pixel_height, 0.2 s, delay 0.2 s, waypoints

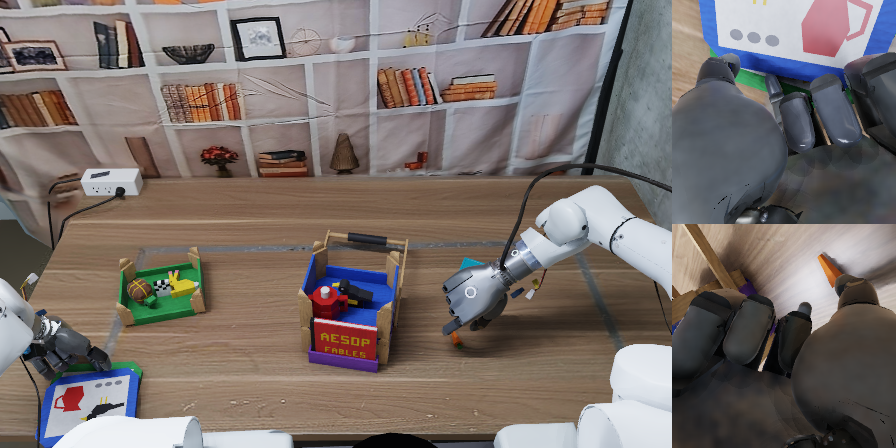R 235 905 671, -4 94 34, 99 0 11, 32, tips -61 -143 232, -59 -184 231, -28 -136 138, -7 -141 132, 7 -152 120. L -456 926 597, 60 74 -30, -66 67 33, 31, tips -65 147 221, -65 187 220, -32 148 126, -15 158 120, 5 162 111. Camera 963, -1 68 73, 100 1 0

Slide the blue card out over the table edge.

R462327058500500500502t500500500i500501500m500500500 L100376035499500500503t500501500i500500500m500500500r500500500
